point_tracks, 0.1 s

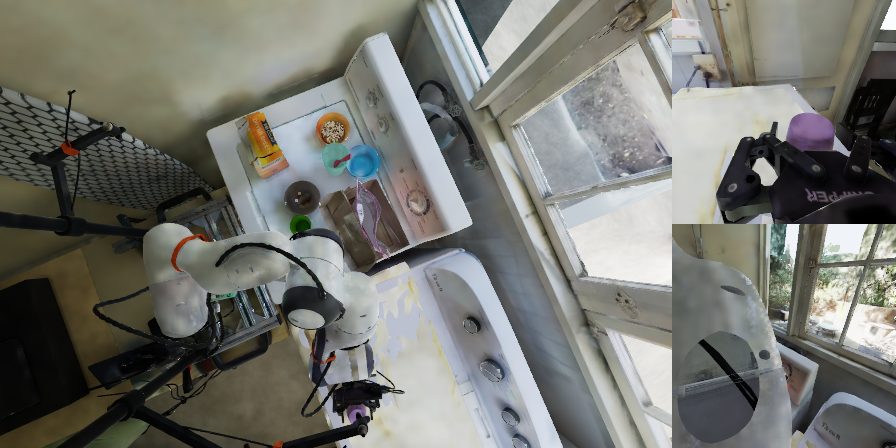R 70 634 1058, 10 98 19, -99 11 -1, 89. Camera 1171, 0 -8 -100
0: (354.1, 387.4, 1.035)
1: (374.2, 418.1, 1.059)
2: (340.9, 421.9, 1.058)

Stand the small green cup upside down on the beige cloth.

0: (354.2, 387.2, 1.026)
1: (374.5, 418.3, 1.049)
2: (340.8, 422.1, 1.048)
